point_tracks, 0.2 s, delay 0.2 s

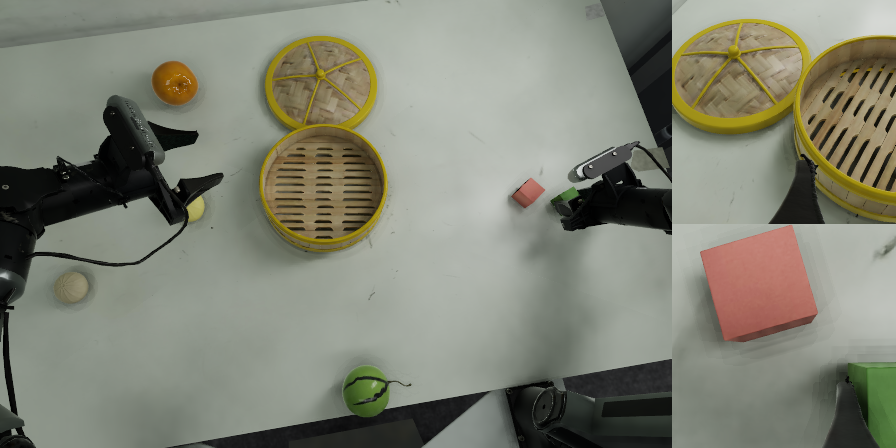R 415 -39 763, -20 -10 97, 88 -46 13, 34. L -183 -88 583, 68 -32 66, 53 83 -14, 63. Camera 748, 0 -27 -96
0: (628.9, 205.9, 0.646)
1: (558.0, 208.7, 0.759)
2: (582.3, 194.8, 0.766)
10: (110.4, 181.4, 0.504)
11: (216.2, 183.9, 0.577)
12: (186.3, 134.2, 0.589)

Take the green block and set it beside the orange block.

0: (645.9, 205.1, 0.611)
1: (562.6, 211.4, 0.721)
2: (598.0, 190.8, 0.733)
10: (110.4, 181.6, 0.504)
11: (216.4, 184.3, 0.577)
12: (186.1, 133.8, 0.589)
